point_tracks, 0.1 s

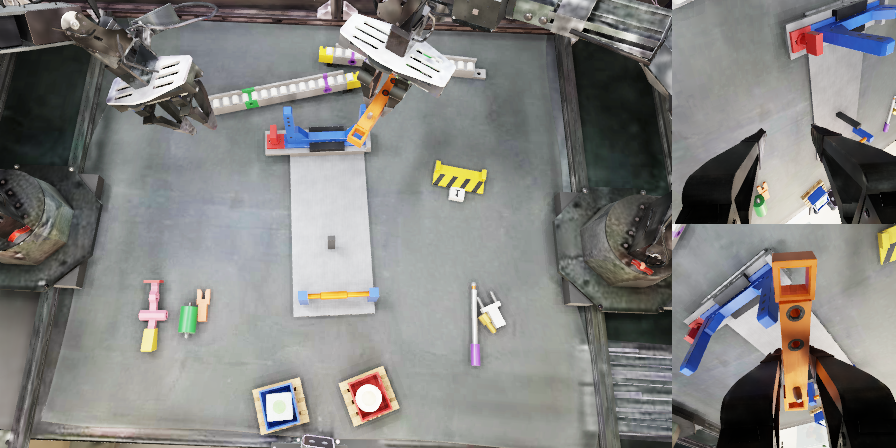R 61 -171 703, -14 42 90, 85 51 -11, 18. L -199 -145 722, 48 35 80, 87 -6 -49, 35. Camera 784, 1 -29 -96
0: (399.9, 41.8, 0.596)
1: (367.0, 98.5, 0.706)
2: (389.8, 111.3, 0.701)
10: (134.7, 77.4, 0.626)
11: (214.7, 122.7, 0.709)
12: (187.2, 128.8, 0.736)

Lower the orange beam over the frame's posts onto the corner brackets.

0: (385.9, 45.1, 0.599)
1: (360.8, 101.7, 0.709)
2: (371.3, 110.1, 0.706)
10: (131.8, 75.0, 0.611)
11: (211.8, 123.1, 0.696)
12: (184.9, 121.1, 0.725)
